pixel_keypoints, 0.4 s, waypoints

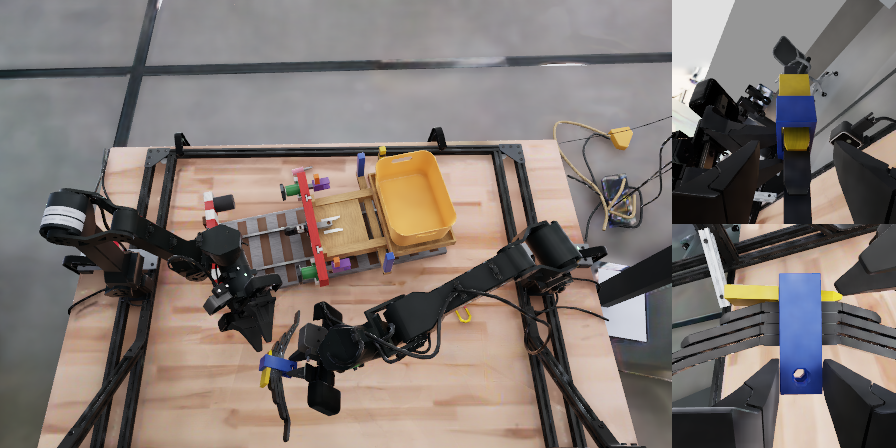R -75 255 807, -79 39 47, 3 -75 67, 22. L -133 213 822, 42 82 -39, -50 57 65, 39. Camera 1017, -1 -43 -90

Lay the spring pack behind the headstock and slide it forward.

R554634442488679421485661398 L406588500421683502434662498
